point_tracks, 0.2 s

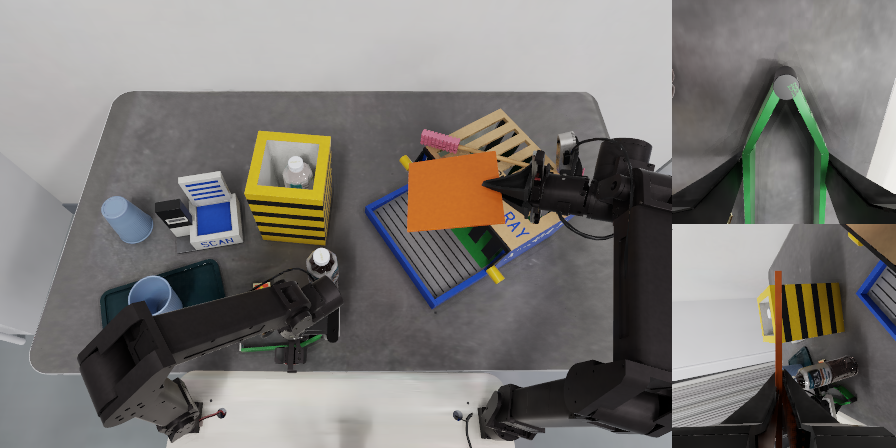R 251 -63 664, -84 -20 51, 34 55 76, 4. L -94 231 857, -10 41 91, -1 91 -41, 60. Camera 893, 0 -43 -90
0: (572.6, 197.8, 0.603)
1: (489.1, 181.1, 0.655)
2: (489.7, 190.2, 0.673)
10: (291.3, 322.5, 0.748)
11: (290.4, 352.9, 0.840)
12: (292.4, 314.3, 0.873)

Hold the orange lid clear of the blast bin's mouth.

0: (572.6, 197.8, 0.603)
1: (489.1, 181.9, 0.657)
2: (489.7, 189.5, 0.672)
10: (289.9, 323.9, 0.750)
11: (287.6, 361.6, 0.835)
12: (290.6, 310.4, 0.880)
